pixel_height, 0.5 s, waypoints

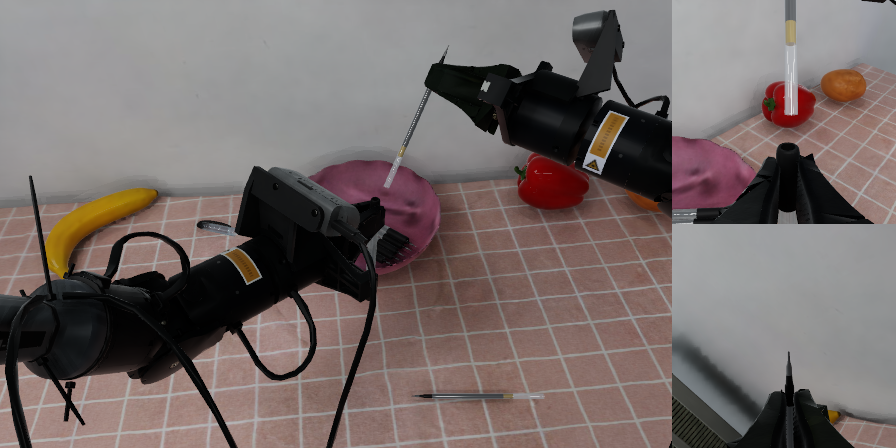R 78 271 441, -77 -3 64, 47 65 60, 4. L 5 375 379, 74 18 65, 67 -8 -74, 8. Camera 557, -5 71 70, 100 7 0

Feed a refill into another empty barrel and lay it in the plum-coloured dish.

R441081288502501501496 L369217182500500500492
